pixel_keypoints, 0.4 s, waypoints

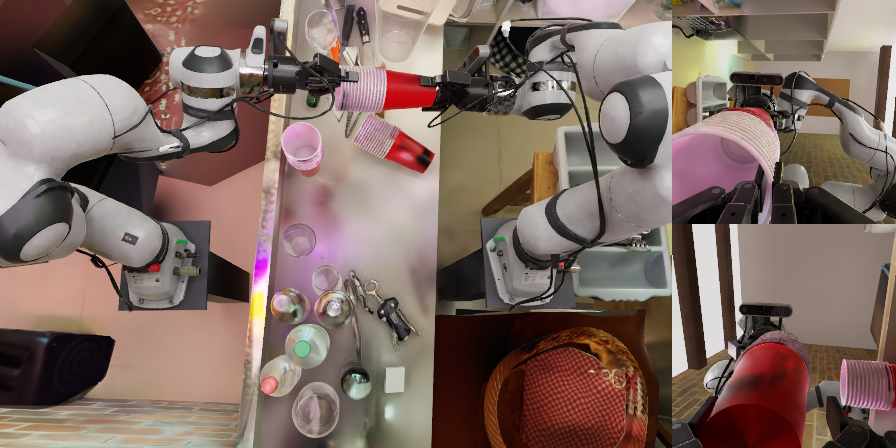R 167 -292 1058, -99 -1 -17, -17 19 97, 89. L 33 -297 988, 99 2 13, 13 -24 -96, 10. Camera 1264, -1 -20 -98

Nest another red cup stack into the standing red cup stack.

R652303504604298521595325528 L436270472495276491493284482
